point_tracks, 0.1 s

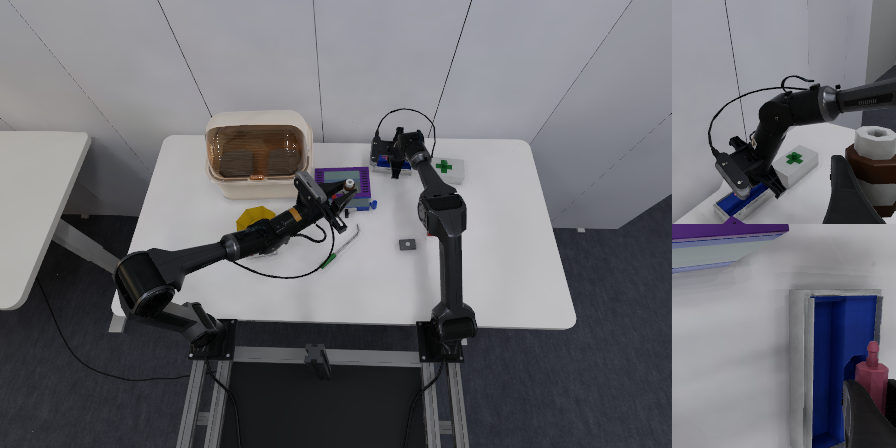R 190 -226 1227, -8 1 100, 10 -99 2, 14. L 28 -83 853, 81 -50 30, 58 74 -34, 26. Camera 1079, -2 -45 -89
0: (401.0, 150.0, 1.107)
1: (391.3, 162.6, 1.227)
2: (392.3, 152.6, 1.227)
10: (305.3, 214.2, 0.817)
11: (353.4, 196.0, 0.845)
12: (342.0, 182.4, 0.861)

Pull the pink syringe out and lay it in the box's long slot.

0: (400.7, 151.0, 1.112)
1: (391.3, 161.7, 1.231)
2: (391.9, 155.9, 1.232)
10: (305.3, 214.2, 0.817)
11: (350.2, 192.1, 0.849)
12: (345.2, 186.2, 0.856)
